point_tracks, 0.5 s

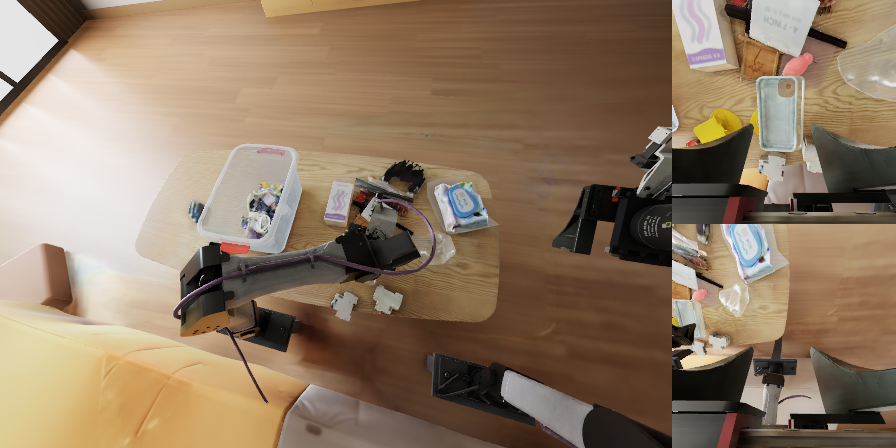R 432 35 389, 19 -4 98, 97 16 -18, 87. L 94 82 642, 20 -19 96, 95 27 -14, 87. Camera 728, -11 -42 -90
0: (679.8, 257.4, 0.272)
1: (553.4, 239.2, 0.399)
2: (627.2, 250.0, 0.380)
10: (366.1, 269.4, 0.527)
11: (388.0, 258.8, 0.634)
12: (351.0, 247.7, 0.650)

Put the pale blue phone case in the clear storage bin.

10: (356.9, 271.4, 0.557)
11: (382.1, 263.6, 0.660)
12: (346.8, 253.4, 0.684)
